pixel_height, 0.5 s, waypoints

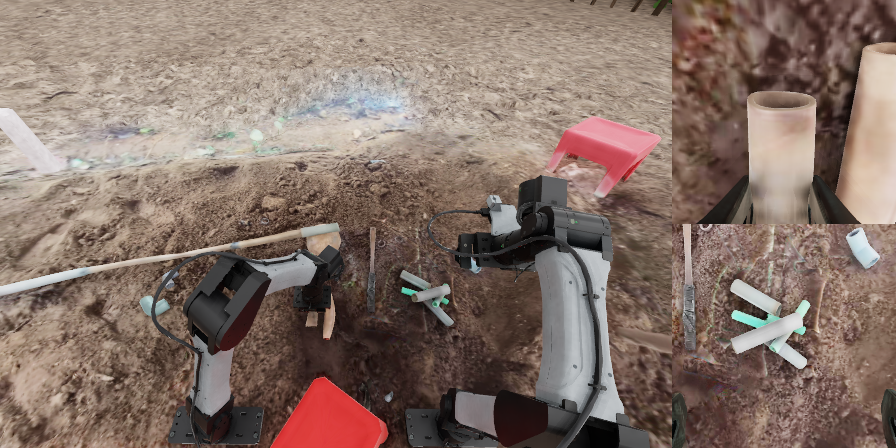R 322 507 359, -1 89 45, 100 3 -3, 98. L -54 814 381, -2 100 4, 100 2 -1, 28. Camera 835, 1 75 66, 100 -2 0

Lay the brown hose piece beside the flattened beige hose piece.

R481257328500500500500 L312311010497500502493
